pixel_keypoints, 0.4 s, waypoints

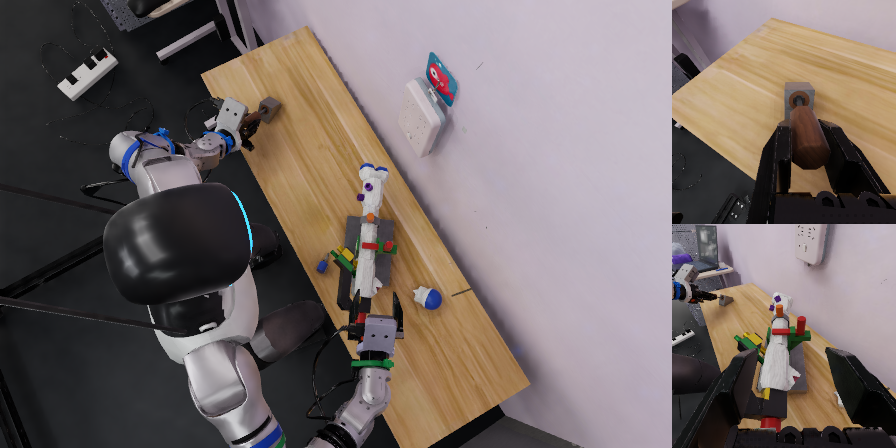R 73 130 873, 7 -86 51, 100 7 -2, 60. L -191 -240 1118, 44 -57 70, 86 50 -13, 22. Camera 1067, 0 -27 -96

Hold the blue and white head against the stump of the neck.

R542685540547594558580635568 L377390475413357478406350476
